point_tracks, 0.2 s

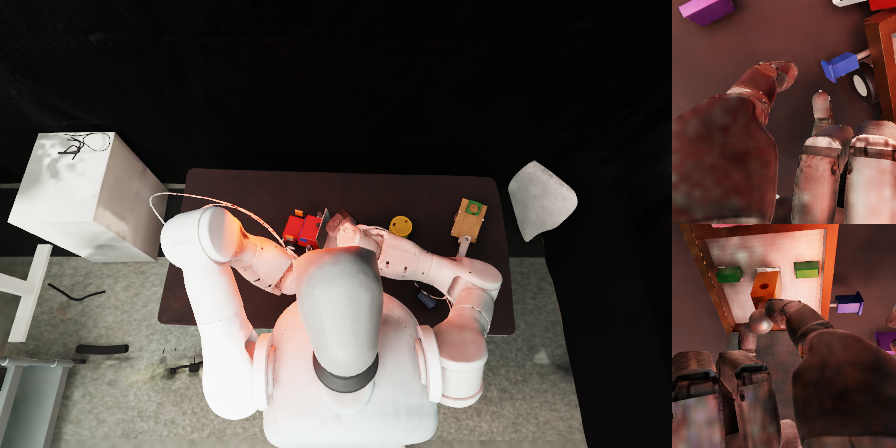R 18 39 1202, 19 23 96, 36 89 -28, 17, tips -49 -80 194, -48 -106 196, -28 -77 96, -8 -81 90, 9 -89 81. L -69 158 1190, -15 -11 98, 99 -9 14, 24, tips -51 76 194, -50 109 194, -29 79 95, -10 81 92, 9 88 82. Camera 1248, 0 -38 -92
0: (334.4, 227.9, 1.087)
1: (339.4, 230.7, 1.207)
2: (343.6, 240.9, 1.197)
3: (-0.049, -0.080, 0.194)
4: (-0.048, -0.106, 0.196)
5: (-0.028, -0.077, 0.096)
6: (-0.008, -0.081, 0.090)
7: (0.009, -0.089, 0.081)
10: (318.7, 282.6, 1.072)
11: (321.5, 271.8, 1.193)
12: (307.9, 273.3, 1.186)
13: (-0.051, 0.076, 0.194)
14: (-0.050, 0.109, 0.194)
15: (-0.029, 0.079, 0.095)
16: (-0.010, 0.081, 0.092)
17: (0.009, 0.088, 0.082)

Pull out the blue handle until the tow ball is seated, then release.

0: (336.8, 228.2, 1.080)
1: (340.2, 232.4, 1.199)
2: (343.6, 237.4, 1.194)
10: (318.7, 282.6, 1.072)
11: (321.9, 271.8, 1.193)
12: (307.6, 273.3, 1.186)
13: (-0.051, 0.077, 0.194)
